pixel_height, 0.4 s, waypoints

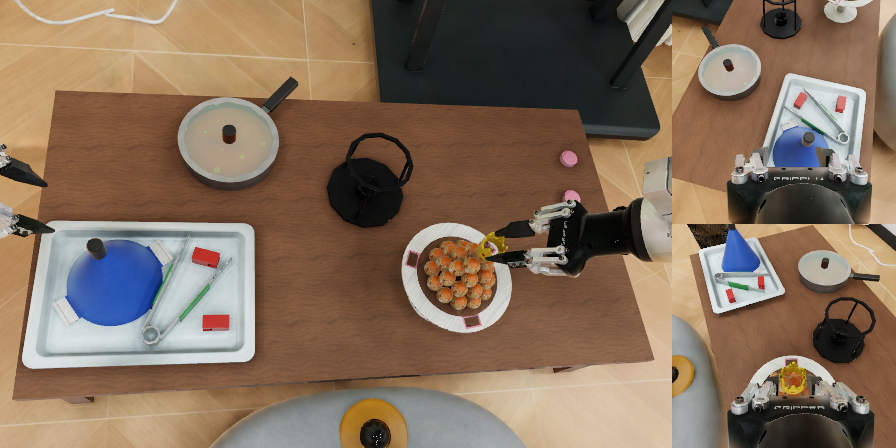R 325 633 276, -56 81 18, 31 0 95, 33. L -231 628 284, 47 87 16, 32 0 -95, 60. Camera 1068, 16 90 41, 98 -18 0

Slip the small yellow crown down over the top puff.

R494246432500500500495 L044206440500500500500
